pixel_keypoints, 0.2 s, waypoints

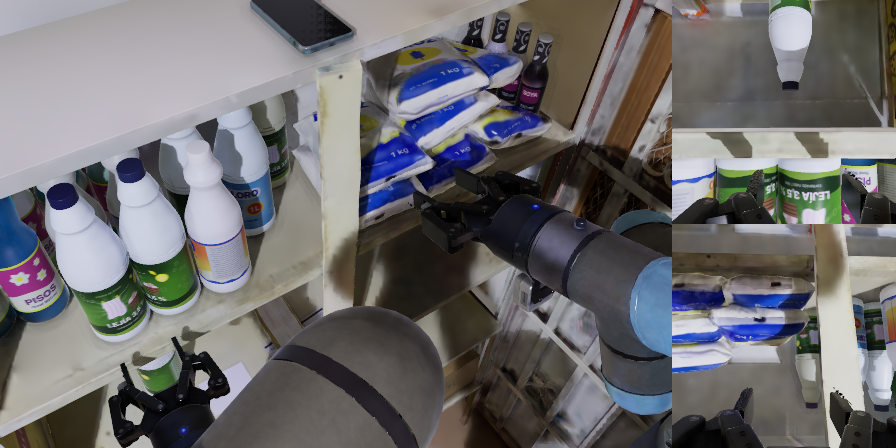R 128 -43 726, -54 -38 75, -83 41 -38, 65. L -242 176 774, -52 -54 66, -85 39 -35, 66. Camera 712, 0 -67 -74

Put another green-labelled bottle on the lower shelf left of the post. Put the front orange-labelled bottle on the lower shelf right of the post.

R664509501617429499563472495 L345797484279716485346669488
